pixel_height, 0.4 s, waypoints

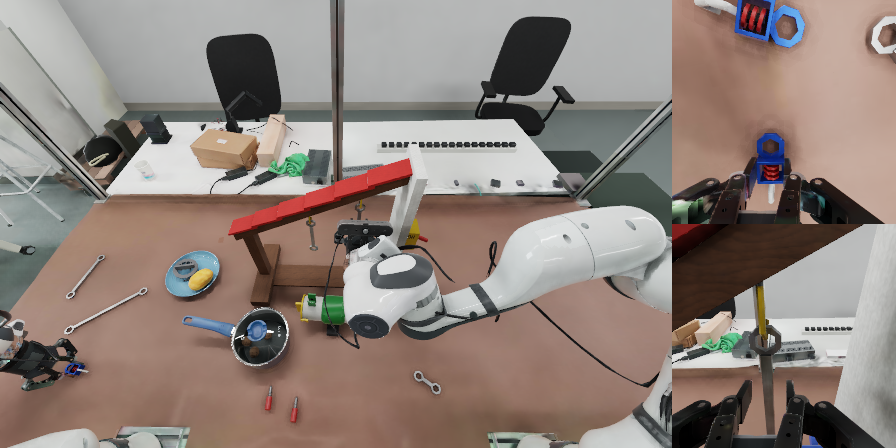R 65 581 470, 3 34 94, 100 1 -3, 36. L -814 904 158, 24 97 -3, 17 -1 99, 28. Camera 930, 0 78 63, 100 0 0

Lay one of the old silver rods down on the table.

R359224349500500500501 L069367050500499501472
